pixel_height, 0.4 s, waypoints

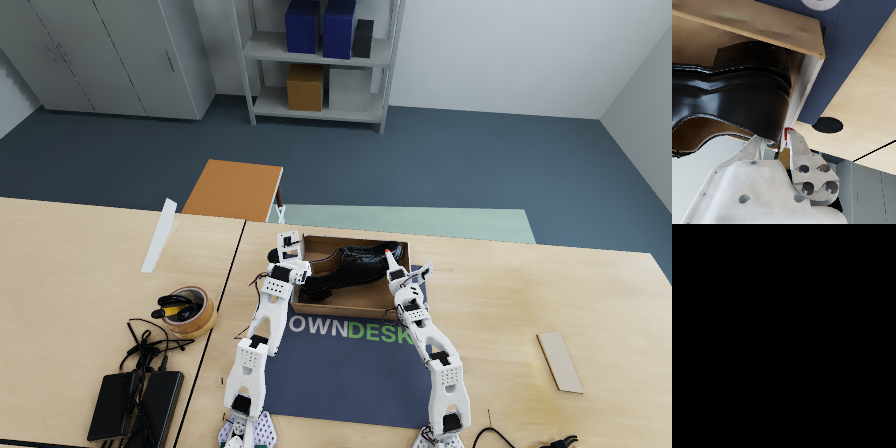R 157 695 445, -17 25 95, 26 95 -20, 40. L -70 676 400, 14 84 52, -97 22 -11, 13. Camera 766, 2 78 63, 100 -3 0

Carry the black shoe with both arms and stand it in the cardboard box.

R391266073488502498524 L299268103500503501487
